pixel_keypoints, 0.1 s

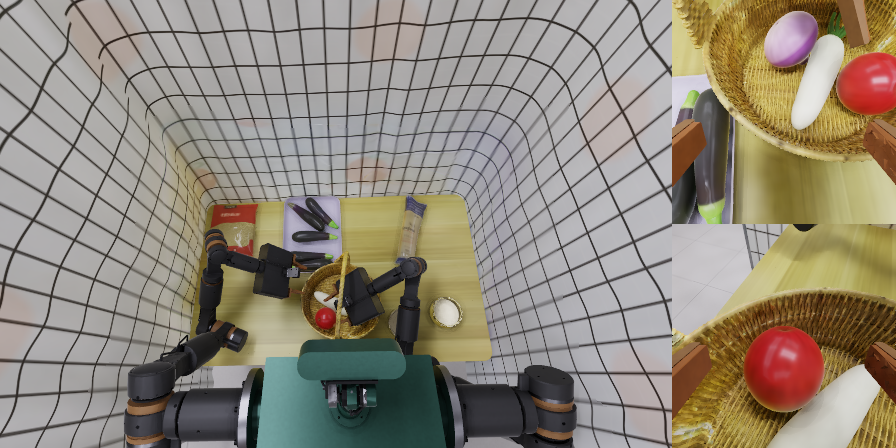R -10 264 1015, -74 52 42, -38 -84 37, 71. L -107 173 1040, 71 34 62, -7 91 -41, 72. Camera 1155, -1 -41 -91

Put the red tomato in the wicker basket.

R541589504514636504504589508 L434569500464607498467560502
